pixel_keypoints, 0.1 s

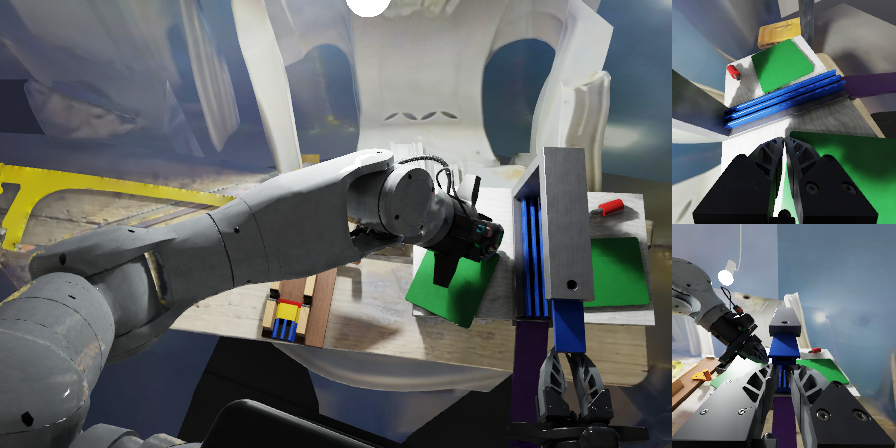R 266 155 783, 3 -87 49, 100 4 0, 15. L 215 31 935, 65 25 72, -30 95 -6, 0. Camera 992, 0 -29 -96

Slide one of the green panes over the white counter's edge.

R742829505714670503740672503 L607517496650558497655538497
